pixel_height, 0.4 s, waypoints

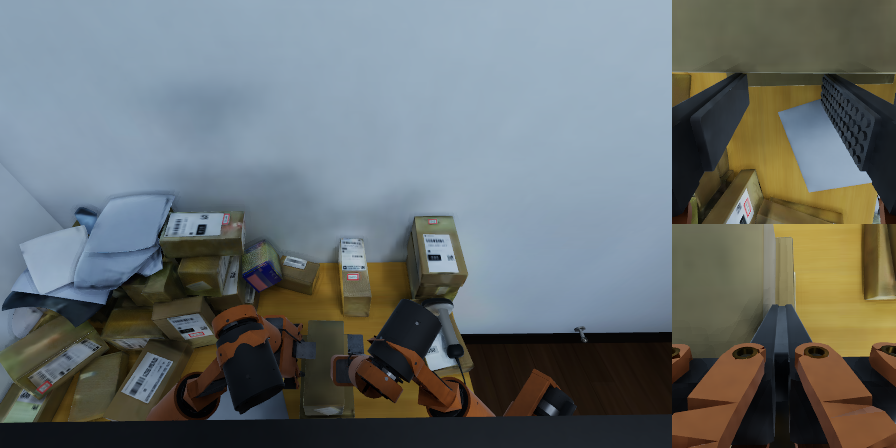R 30 669 217, -6 93 35, 100 6 1, 0. L -70 671 227, 14 97 20, -1 20 -98, 48. Base. Camera 936, 0 75 66, 100 0 0

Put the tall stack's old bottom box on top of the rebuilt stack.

R352364267501498502500 L298358265501502498501 B500500500
